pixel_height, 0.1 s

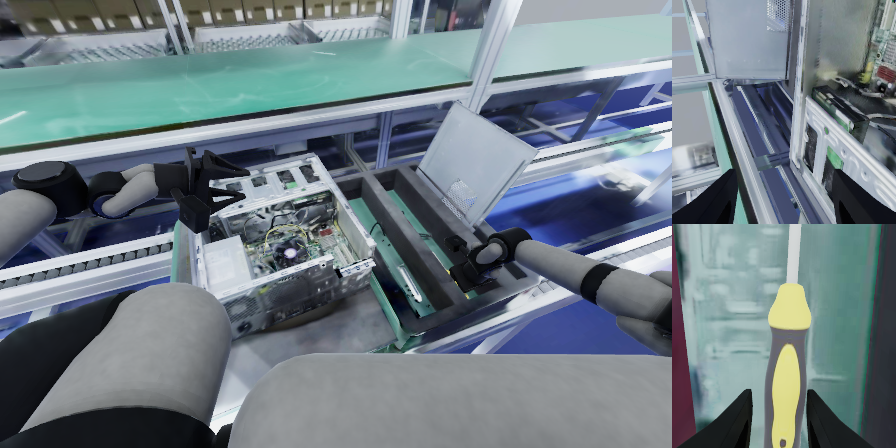R 344 667 407, -6 98 21, 94 -1 34, 28. L -175 316 405, 81 39 43, -34 92 -18, 48. Base. Camera 693, 0 72 69, 100 0 0

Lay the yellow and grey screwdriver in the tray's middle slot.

R456284036499500503499 L241185377500500500501 B500500500
